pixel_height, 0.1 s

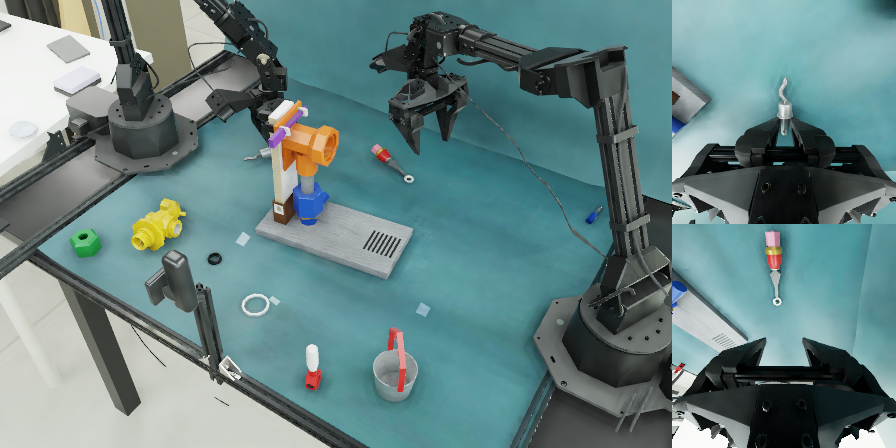R 168 687 958, 8 99 -12, 81 1 59, 63. L -123 775 1048, 2 100 -2, -47 3 88, 13. Camera 796, 0 69 73, 100 0 0

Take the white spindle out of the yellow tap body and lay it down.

R429138109500500500501 L275148019500500500487
